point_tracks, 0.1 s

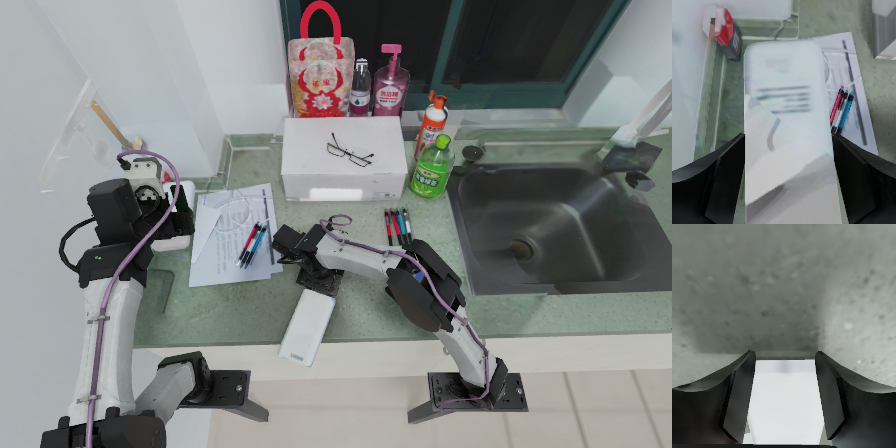R -38 164 955, 11 30 95, 94 28 -20, 52. L -349 -21 783, -6 -46 89, 100 -6 4, 73. Camera 920, 0 -52 -85
0: (313.8, 280.0, 0.842)
1: (308.5, 283.2, 0.963)
2: (334.5, 291.9, 0.948)
10: (149.3, 242.9, 0.676)
11: (193.4, 212.9, 0.784)
12: (148.9, 215.5, 0.781)

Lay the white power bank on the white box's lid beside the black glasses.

0: (313.5, 278.7, 0.839)
1: (308.3, 282.1, 0.960)
2: (334.0, 290.6, 0.946)
10: (149.3, 242.9, 0.676)
11: (189.8, 213.1, 0.784)
12: (152.5, 215.3, 0.781)
